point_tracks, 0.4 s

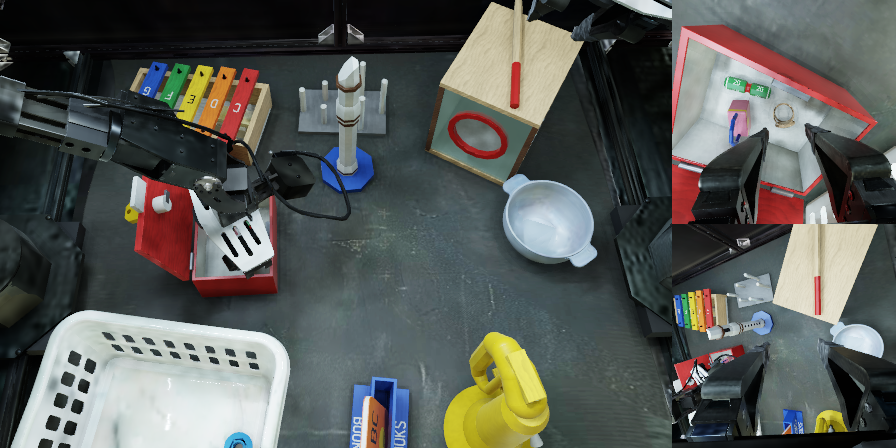R 224 -203 593, -25 1 97, 92 30 23, 45. L -137 37 794, 0 44 90, 54 76 -37, 34. Camera 770, -1 -45 -89
0: (649.9, -29.3, 0.477)
1: (531.3, 9.4, 0.585)
2: (585.4, 34.2, 0.601)
10: (218.8, 210.7, 0.687)
11: (244.1, 267.2, 0.785)
12: (224.8, 236.2, 0.804)

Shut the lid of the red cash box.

0: (650.0, -29.0, 0.477)
1: (531.3, 9.6, 0.586)
2: (585.4, 34.4, 0.601)
10: (199.2, 176.4, 0.618)
11: (232.9, 245.6, 0.714)
12: (210.6, 207.4, 0.737)
